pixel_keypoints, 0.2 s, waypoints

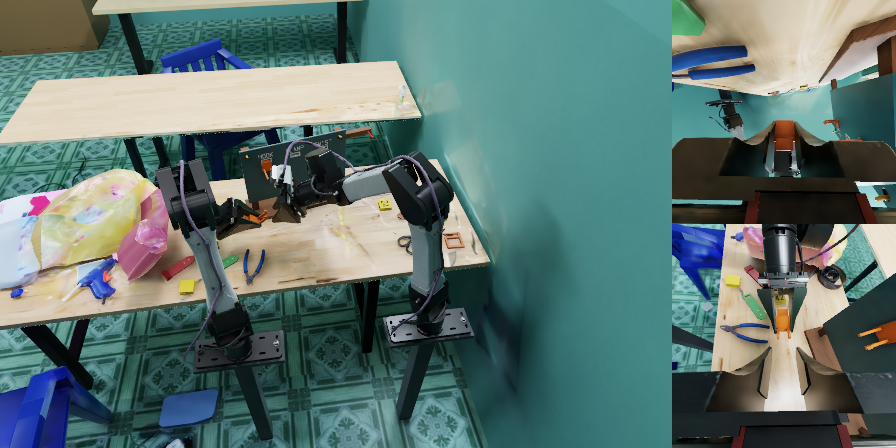R -162 -31 1195, -93 25 27, -6 -84 54, 37. L -224 -7 1224, 72 32 62, -10 -83 54, 27. Camera 974, 0 -70 -72

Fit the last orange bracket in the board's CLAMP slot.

R474467504434501503434471507 L382474500420489497420504503
